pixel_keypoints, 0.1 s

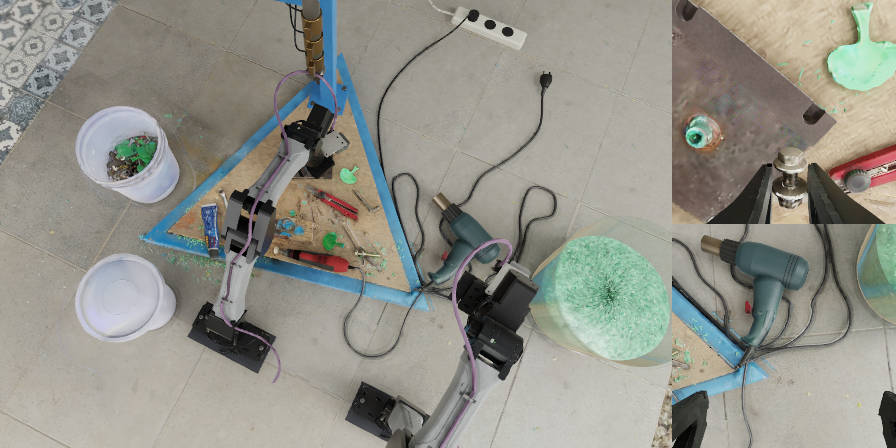R 313 145 982, 25 -17 95, 85 51 -13, 89. L -46 -162 1304, 14 13 98, 63 76 -19, 18. Camera 1291, 0 -26 -97

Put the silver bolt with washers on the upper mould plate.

R653635500626583500674626500 L465381506478404507473397504
